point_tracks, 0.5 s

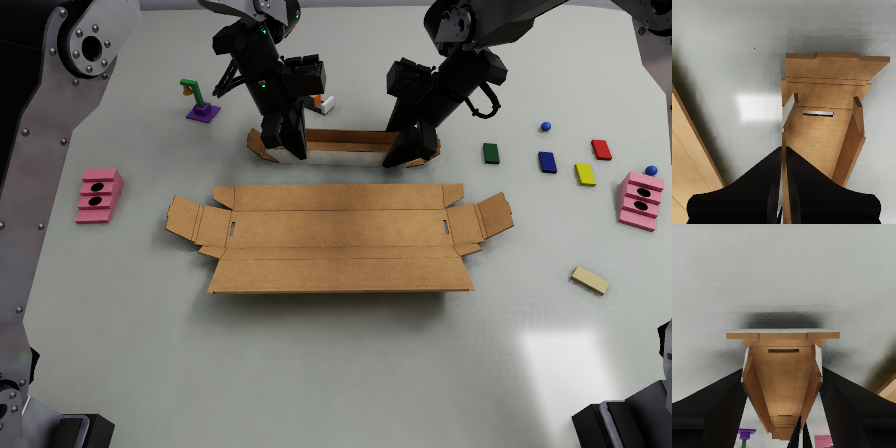R 83 -116 679, -51 51 69, -6 78 -62, 53. L -53 -110 662, 32 67 67, 6 -72 69, 2. Camera 471, 0 -62 -78
0: (440.7, 95.1, 0.596)
1: (388.4, 134.8, 0.701)
2: (389.0, 166.0, 0.656)
10: (268.1, 82.3, 0.581)
11: (302.0, 147.8, 0.670)
12: (300.3, 156.7, 0.654)

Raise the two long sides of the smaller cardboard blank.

0: (439.1, 93.7, 0.594)
1: (385.8, 134.5, 0.696)
2: (386.5, 162.6, 0.656)
10: (268.1, 86.1, 0.586)
11: (301.9, 147.1, 0.682)
12: (298.5, 165.2, 0.649)
